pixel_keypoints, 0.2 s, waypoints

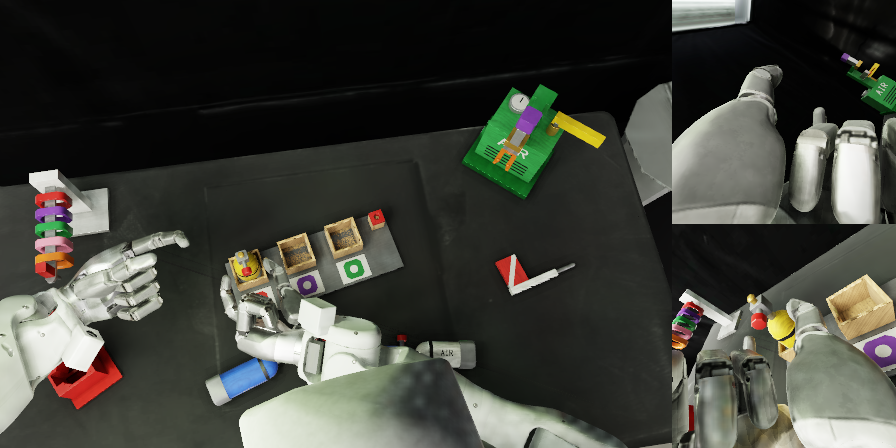R -139 76 964, -39 -88 26, 92 -39 7, 55, tips -59 -62 202, -55 -128 201, -27 -76 100, -7 -79 93, 14 -82 85. L -221 43 802, 88 -20 -43, 38 -27 89, 57, tips -52 63 198, -51 130 199, -26 77 98, -6 78 94, 16 80 88. Camera 1028, 0 -33 -94

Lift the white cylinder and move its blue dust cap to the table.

R447672477386587455430549436 L267572500350535503312564498t500500500i500499500
